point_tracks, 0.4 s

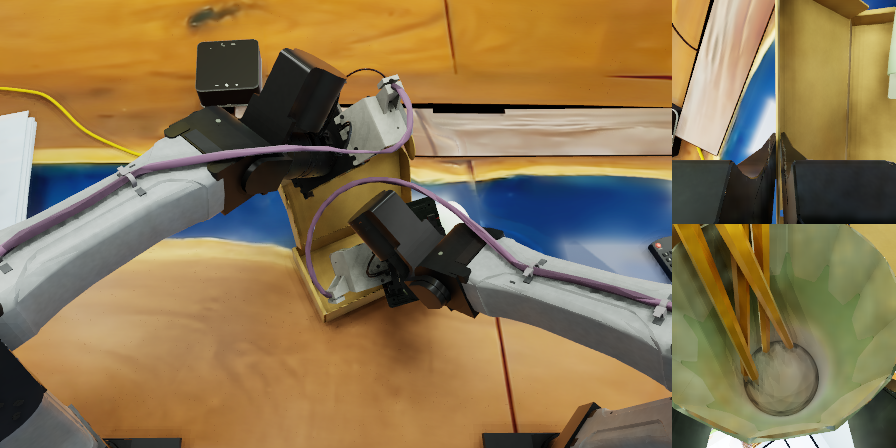R 138 19 714, 3 -14 99, -31 -94 -13, 82. L -9 -83 651, 47 -14 87, 39 92 -6, 2. Camera 729, 1 -46 -89
0: (443.3, 252.7, 0.595)
1: (437.2, 268.3, 0.720)
2: (418.2, 204.5, 0.707)
10: (279.2, 165.7, 0.546)
11: (332.6, 170.4, 0.650)
12: (326.2, 155.6, 0.652)

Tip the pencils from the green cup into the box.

0: (441.3, 244.7, 0.585)
1: (435.3, 255.8, 0.711)
2: (418.8, 193.7, 0.693)
10: (279.4, 165.6, 0.546)
11: (332.4, 169.6, 0.650)
12: (326.7, 156.3, 0.652)
